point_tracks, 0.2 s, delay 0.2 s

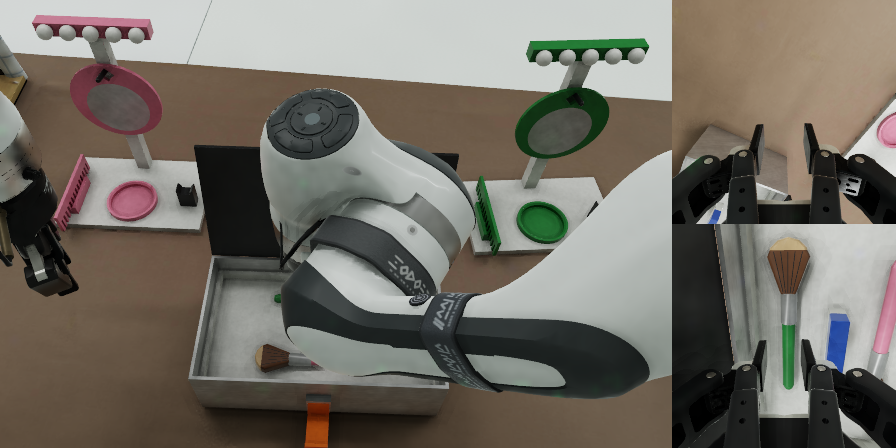R -19 79 726, 0 45 89, -4 89 -45, 31. L -307 54 642, -2 59 81, -45 -73 52, 37. Camera 733, 1 -59 -81
0: (317.8, 247.8, 0.619)
1: (321.8, 268.0, 0.737)
2: (319.6, 305.7, 0.715)
10: (15.6, 207.0, 0.545)
11: (57.4, 253.5, 0.656)
12: (67.4, 292.5, 0.627)

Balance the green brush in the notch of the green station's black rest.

0: (318.4, 251.7, 0.626)
1: (322.0, 273.3, 0.744)
2: (320.3, 305.9, 0.724)
10: (15.3, 207.0, 0.545)
11: (57.3, 253.6, 0.656)
12: (67.3, 292.5, 0.627)
